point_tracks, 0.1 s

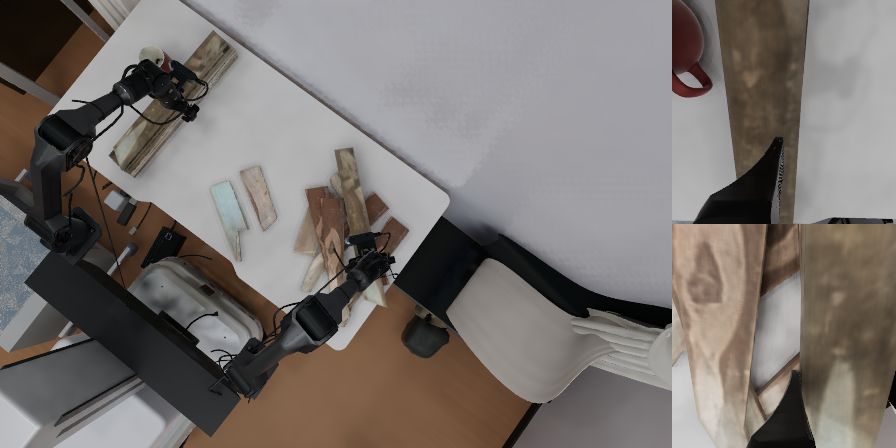R 95 121 1371, -1 9 100, 98 -20 3, 62. L -453 -338 1331, -3 10 100, 82 57 -3, 89. Camera 1443, 0 -8 -100
0: (371.2, 264.1, 1.251)
1: (354.4, 267.1, 1.370)
2: (381.2, 261.5, 1.372)
10: (165.6, 91.8, 1.212)
11: (195.1, 118.2, 1.330)
12: (164.6, 97.1, 1.333)

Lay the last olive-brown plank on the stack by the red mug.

0: (349.6, 258.8, 1.235)
1: (341.0, 260.4, 1.354)
2: (354.9, 258.7, 1.355)
10: (176.8, 107.1, 1.208)
11: (206.5, 131.3, 1.326)
12: (174.4, 111.6, 1.329)
